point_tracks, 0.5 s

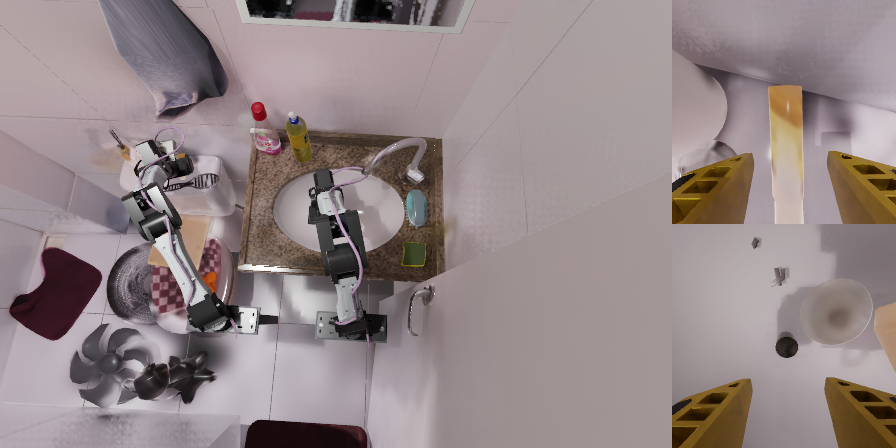R -39 -11 1186, -11 25 96, 99 9 9, 53. L -579 -214 1323, -4 -26 97, 98 -21 -2, 54. Camera 1248, 0 -26 -97
0: (327.4, 210.1, 1.070)
1: (313.4, 219.6, 1.183)
2: (335.3, 221.6, 1.189)
10: (166.8, 170.0, 1.207)
11: (190.1, 164.3, 1.322)
12: (170.7, 168.5, 1.324)

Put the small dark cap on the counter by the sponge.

0: (325.8, 215.3, 1.117)
1: (312.7, 223.8, 1.230)
2: (333.5, 225.6, 1.236)
10: (163.0, 167.6, 1.176)
11: (187.4, 162.2, 1.292)
12: (167.1, 166.6, 1.293)
